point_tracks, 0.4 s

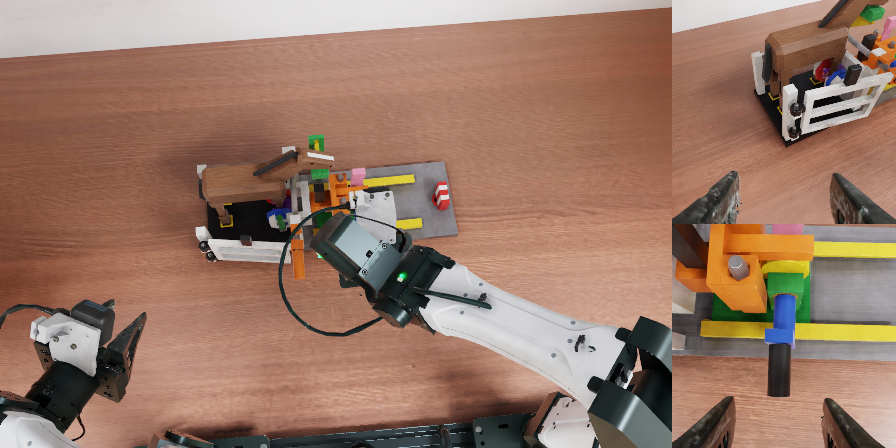R 46 29 830, -8 -24 97, 99 -12 6, 41. L -265 114 691, 32 -63 70, 93 35 -12, 40. Camera 910, 1 -33 -94
0: (379.5, 269.5, 0.714)
1: (346.7, 246.1, 0.828)
2: (386.7, 241.4, 0.831)
10: (58.0, 398.0, 0.606)
11: (144.8, 324.6, 0.687)
12: (102.0, 306.9, 0.694)

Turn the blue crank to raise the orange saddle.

0: (382.2, 271.4, 0.707)
1: (348.6, 245.8, 0.820)
2: (389.7, 241.1, 0.824)
10: (58.1, 397.9, 0.606)
11: (145.0, 324.6, 0.687)
12: (102.0, 306.8, 0.694)
